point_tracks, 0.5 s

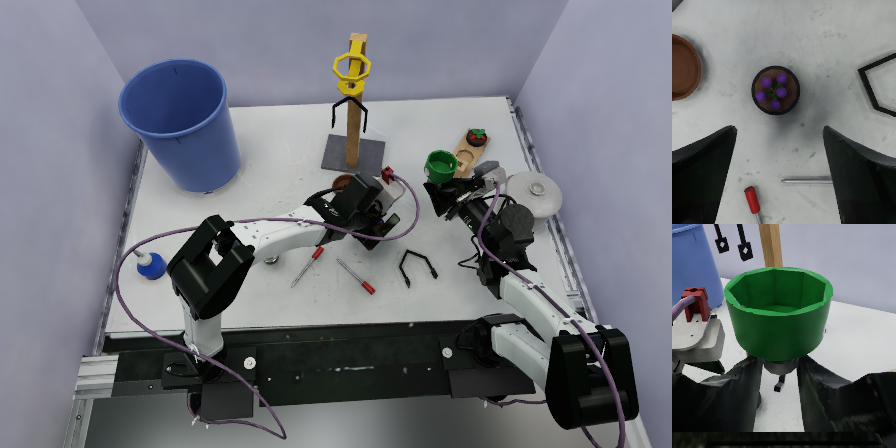R 212 -90 872, -55 -78 30, 82 -45 35, 31. L 76 -1 986, 49 -9 87, 64 72 -28, 77. Camera 957, 0 -47 -88
0: (471.5, 225.5, 0.837)
1: (426.1, 186.9, 0.863)
2: (443.6, 177.0, 0.881)
10: (344.4, 228.2, 0.881)
11: (380.9, 237.9, 0.972)
12: (354.6, 209.2, 0.999)

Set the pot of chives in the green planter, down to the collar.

0: (475.1, 227.9, 0.843)
1: (433.5, 187.6, 0.871)
2: (440.3, 182.9, 0.877)
10: (345.4, 225.6, 0.897)
11: (381.3, 237.9, 0.986)
12: (353.7, 211.7, 1.020)
